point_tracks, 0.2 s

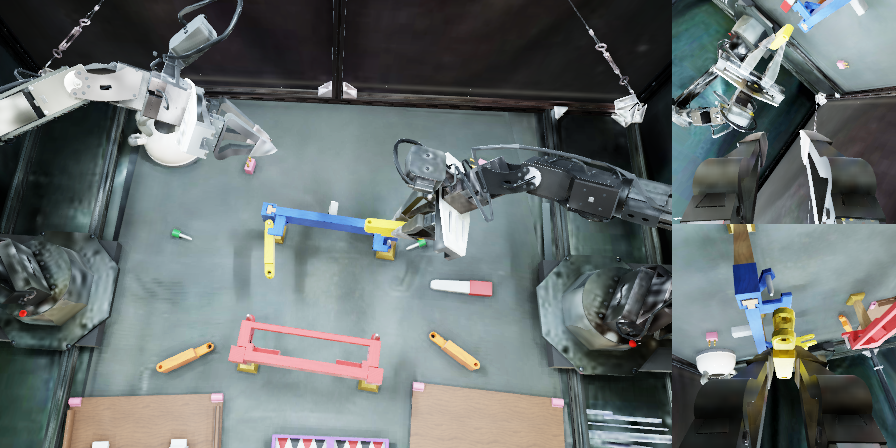R 94 5 785, -71 29 65, -12 85 -51, 14. L -90 -104 667, 88 20 43, -28 -51 81, 27. Camera 924, 1 -35 -94
0: (467.2, 202.3, 0.707)
1: (398.8, 217.8, 0.793)
2: (397.5, 236.9, 0.776)
10: (170.7, 115.8, 0.615)
11: (262.7, 136.1, 0.686)
12: (269.0, 150.2, 0.648)

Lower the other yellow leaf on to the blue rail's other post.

0: (482.8, 216.2, 0.717)
1: (413.4, 226.7, 0.803)
2: (412.3, 238.5, 0.795)
10: (170.7, 115.8, 0.615)
11: (262.7, 135.9, 0.686)
12: (269.1, 150.5, 0.648)
